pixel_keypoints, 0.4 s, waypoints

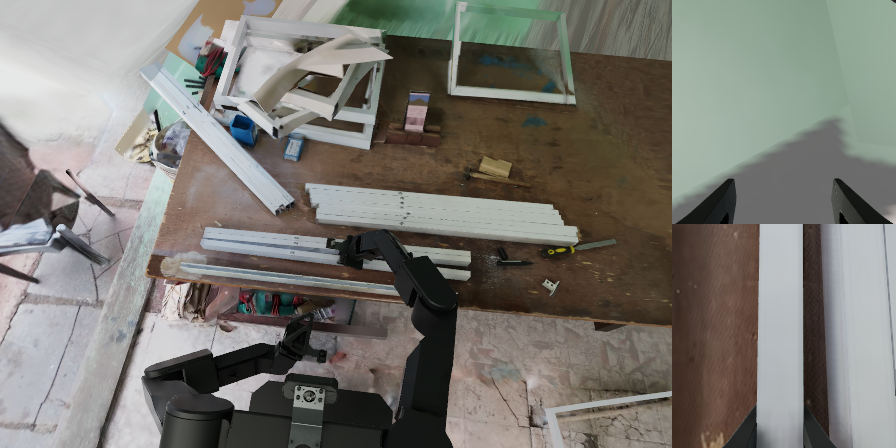R 14 117 1353, -51 32 79, 12 -89 44, 19. L -74 263 1092, 49 -74 -45, 9 -47 88, 48. Camera 1297, 2 -44 -90

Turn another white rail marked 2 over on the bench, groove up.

R527520430505545434505537429 L453688500474632506471664494
